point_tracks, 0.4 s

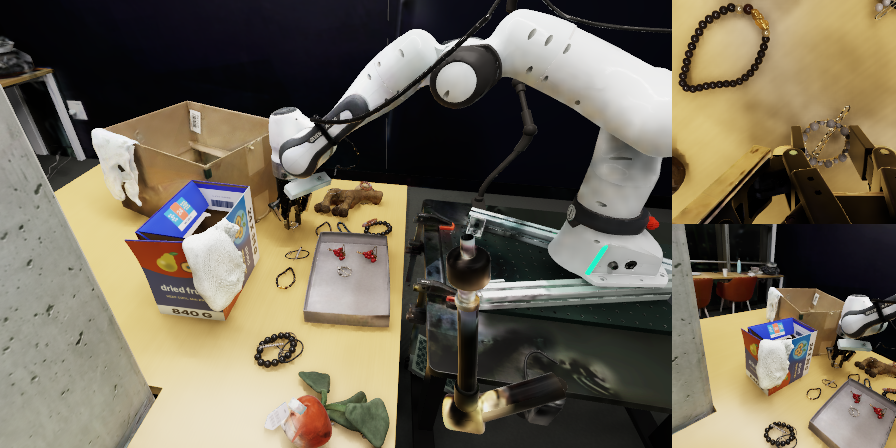R -133 -2 1149, 0 83 56, -76 36 -53, 37. Camera 683, 0 -82 -57
0: (289.8, 188.6, 1.082)
1: (300.2, 219.8, 1.164)
2: (284.7, 226.6, 1.134)

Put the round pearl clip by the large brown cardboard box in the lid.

0: (298.8, 185.3, 1.004)
1: (304.0, 220.9, 1.078)
2: (298.9, 223.9, 1.066)
